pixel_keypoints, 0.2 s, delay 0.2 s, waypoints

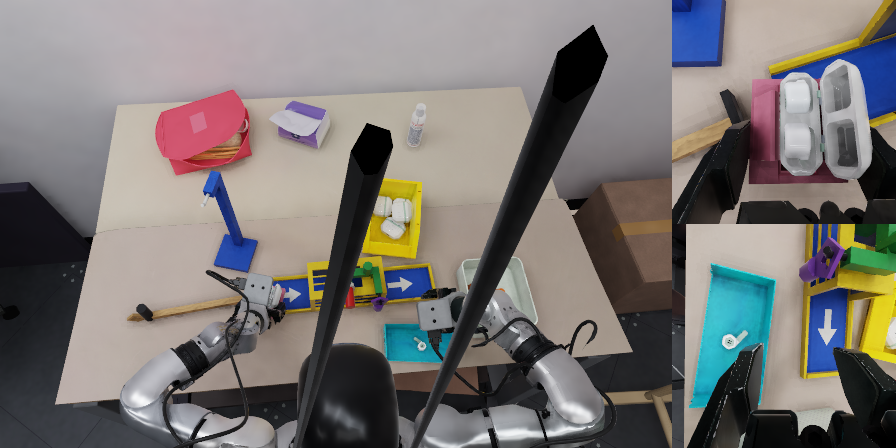R 171 168 922, -45 17 88, -13 -98 13, 47. L -145 161 1008, 14 -24 96, 98 20 -10, 60. Camera 1004, 1 -49 -87

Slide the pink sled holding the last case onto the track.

R631628500591654500586606499 L433637506454598510423600501
